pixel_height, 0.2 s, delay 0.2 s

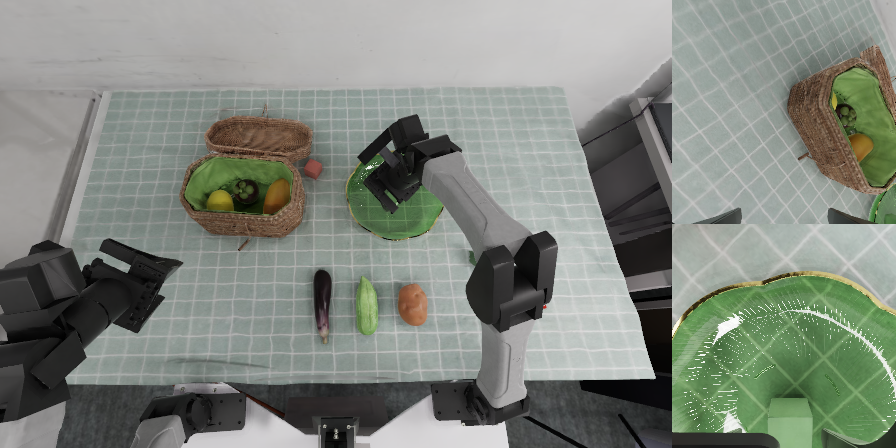R 150 722 315, -23 95 20, 69 2 73, 69. L -294 545 83, -8 82 57, 52 -45 73, 74. Camera 755, 0 94 33, 100 0 0

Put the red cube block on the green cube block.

R376184081522487526494 L168282210500500500500
